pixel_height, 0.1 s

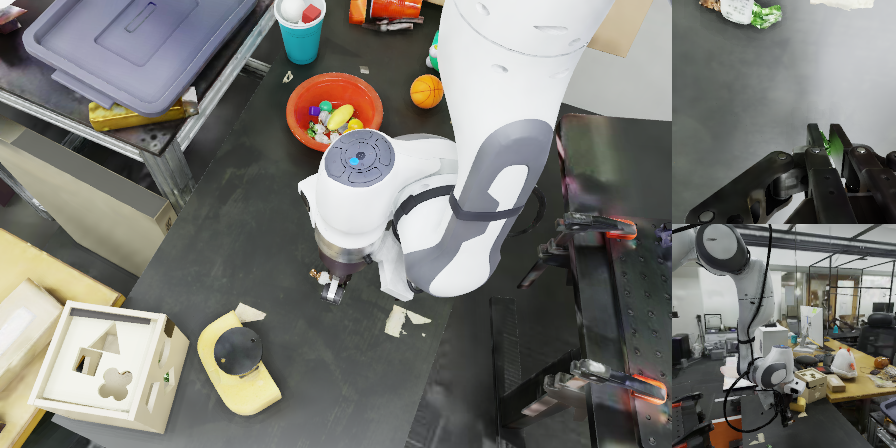R 16 813 309, -4 100 0, -31 -2 -95, 12. Camera 868, 1 89 45, 100 -1 0

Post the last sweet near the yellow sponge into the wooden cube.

R327292087502497502489
